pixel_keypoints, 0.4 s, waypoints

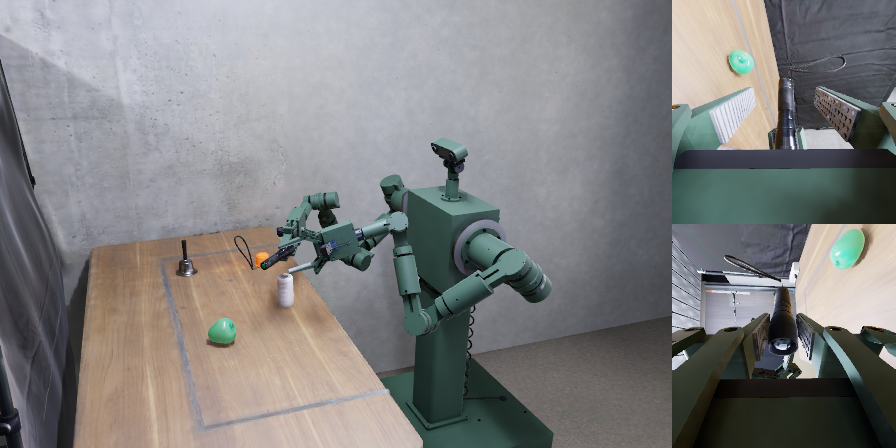R -157 83 1777, -17 46 -87, 0 89 46, 33. L -145 100 1714, -95 31 0, -30 -92 -26, 72. Base. Camera 906, 0 -94 -34

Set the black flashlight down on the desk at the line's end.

R458506504449527507450541502 L495527499449523498461570499 B500500500
